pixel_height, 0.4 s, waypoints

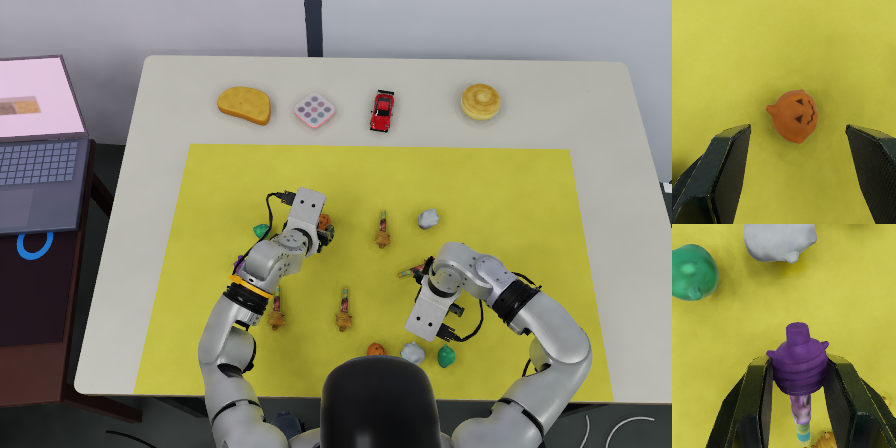R 163 923 268, -8 98 -15, -88 0 47, 26. L -35 910 432, 25 71 66, 94 -2 -34, 51. Camera 972, 0 90 43, 100 0 0

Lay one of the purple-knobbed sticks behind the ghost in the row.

R416315039499471500474 L316224062500500500501
